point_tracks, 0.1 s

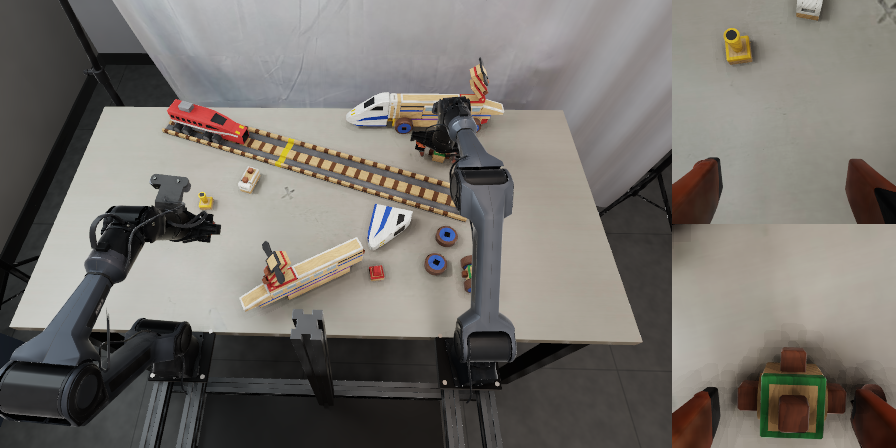R 281 -191 1123, 9 28 96, 96 24 -16, 78. L -300 1 862, 8 1 100, 99 12 -8, 71. Camera 903, -2 -50 -86
0: (446.2, 132.4, 1.008)
1: (421.0, 150.4, 1.130)
2: (456.6, 157.9, 1.115)
10: (165.3, 224.0, 0.743)
11: (214.4, 227.1, 0.858)
12: (173.0, 222.1, 0.866)

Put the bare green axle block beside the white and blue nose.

0: (446.6, 133.0, 1.013)
1: (421.4, 150.5, 1.136)
2: (456.9, 158.1, 1.121)
10: (165.5, 224.0, 0.743)
11: (214.8, 227.2, 0.859)
12: (172.8, 222.1, 0.866)
